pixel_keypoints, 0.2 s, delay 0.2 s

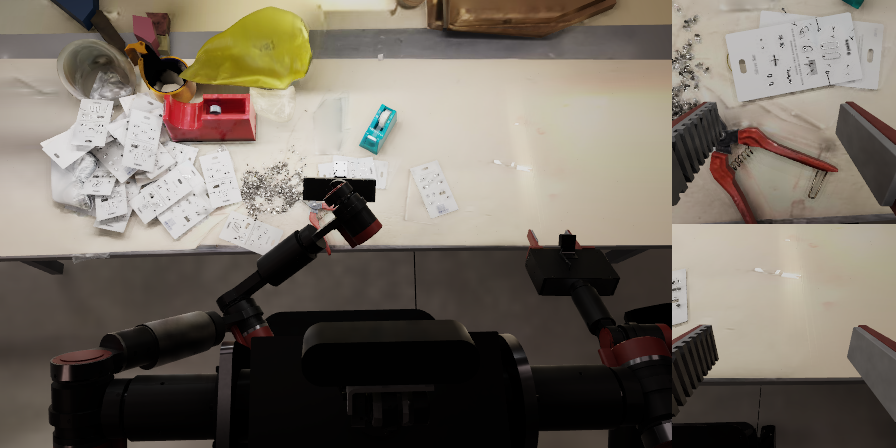R 445 27 1102, -1 -57 82, 100 1 2, 70. L 10 -83 1174, 2 -11 99, 100 3 -2, 62. Camera 1187, 0 -30 -95

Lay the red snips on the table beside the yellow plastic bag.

R734574500691519500733519500 L494498498500489502474504494
